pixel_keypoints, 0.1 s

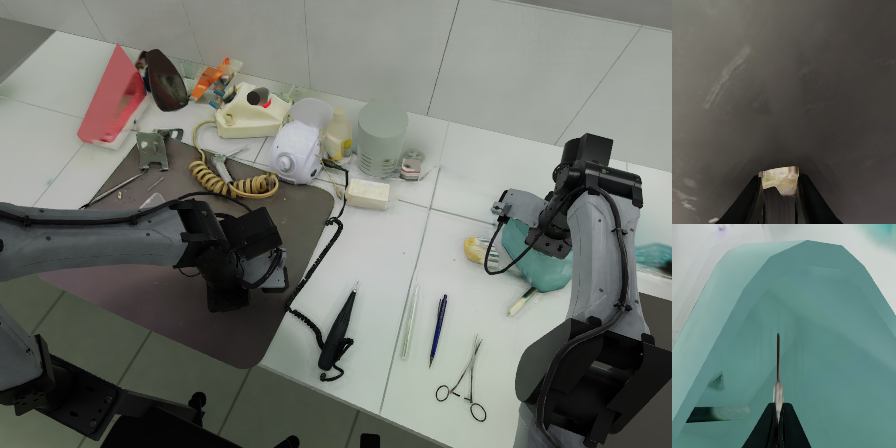R 387 27 736, 25 32 92, 50 -85 16, 4. L -182 131 731, -1 49 87, 20 85 -48, 17. Camera 720, 0 -48 -88

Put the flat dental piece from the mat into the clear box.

R725490500706528501709515500 L387566496404617498402593495
